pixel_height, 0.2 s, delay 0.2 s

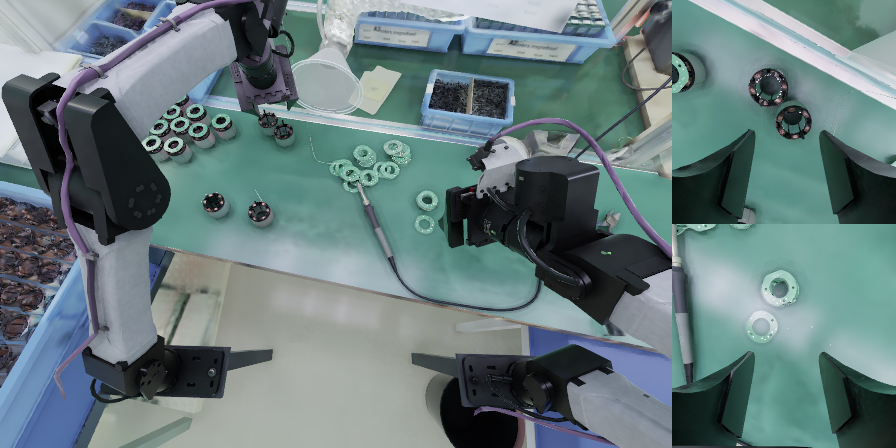R 221 474 216, -21 68 70, 96 0 29, 62. L -148 451 473, -13 84 52, 97 -1 25, 61. Camera 556, -2 92 39, 100 2 0

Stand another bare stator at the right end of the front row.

R445212074510498503499 L279114086501489503501
